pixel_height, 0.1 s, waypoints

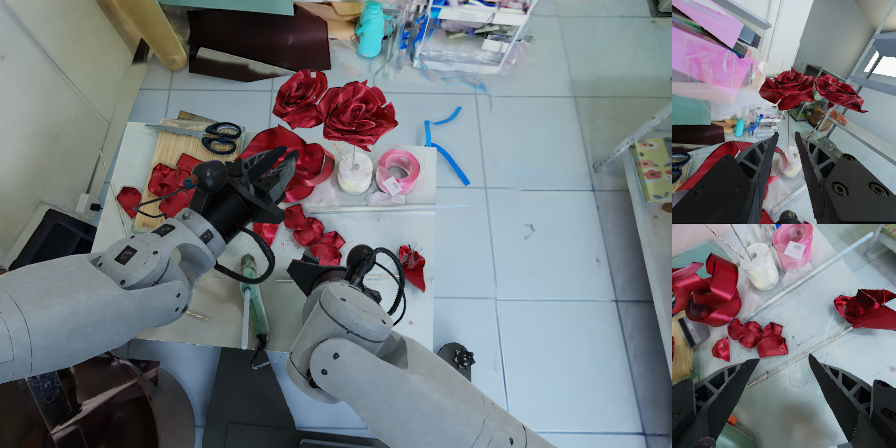R 5 676 148, 0 88 48, 86 25 -45, 71. L -70 562 298, 59 21 78, 79 -34 -51, 27. Camera 734, 1 95 32, 100 -1 0

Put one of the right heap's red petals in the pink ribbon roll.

R322268062507478475501 L286154172500500500501
